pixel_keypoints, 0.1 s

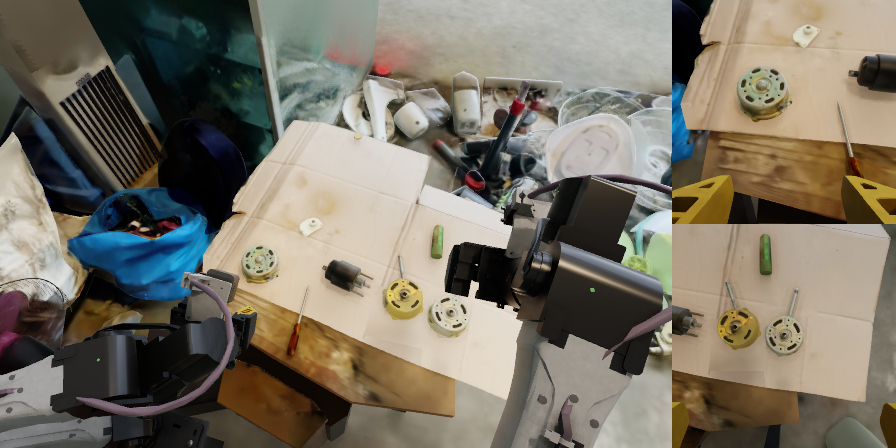R 218 72 533, 11 7 99, 97 19 -12, 94. L -174 136 662, 22 -31 93, 96 25 -14, 53. Camera 811, 0 -53 -85

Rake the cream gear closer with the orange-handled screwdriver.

L369716519423642510385630507
